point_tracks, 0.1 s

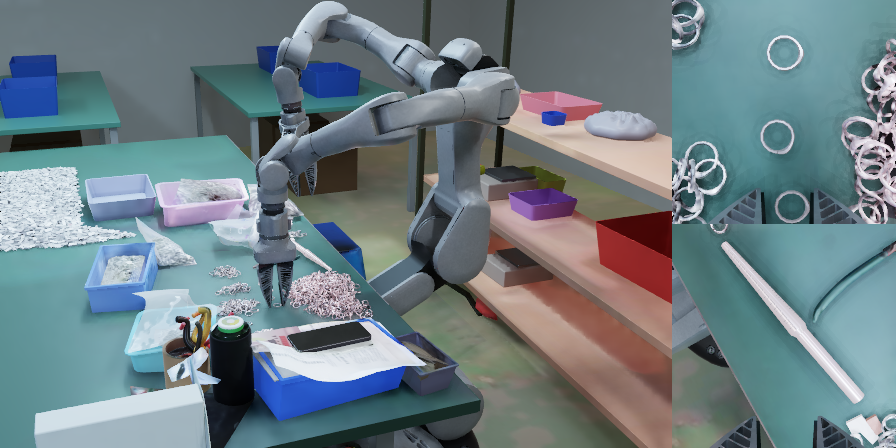R -90 -96 2107, 13 91 39, -98 7 17, 30. L -151 192 1824, 0 94 35, 96 -9 25, 26. Camera 821, 0 -94 -34
0: (298.8, 151.5, 2.060)
1: (313.6, 190.2, 2.102)
2: (296.7, 191.5, 2.111)
10: (274.5, 256.3, 1.782)
11: (284.9, 299.4, 1.830)
12: (266.9, 301.5, 1.818)

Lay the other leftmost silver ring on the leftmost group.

0: (298.8, 151.5, 2.060)
1: (313.6, 190.2, 2.102)
2: (296.6, 191.5, 2.111)
10: (275.3, 257.1, 1.783)
11: (283.7, 300.4, 1.829)
12: (269.7, 302.1, 1.820)
